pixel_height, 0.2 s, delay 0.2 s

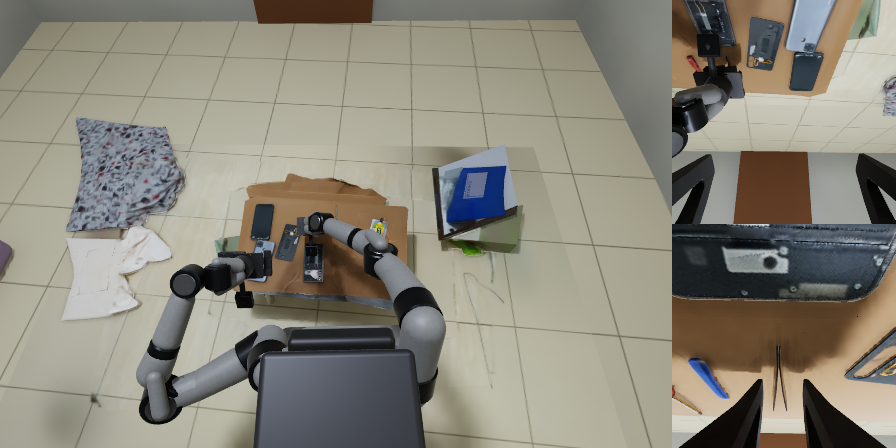R -119 1202 661, 0 90 43, -100 0 -1, 25. L -257 898 396, -1 81 58, -100 0 -2, 89. Camera 1226, -2 87 49, 100 2 0

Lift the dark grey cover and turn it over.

R313226034500499500503
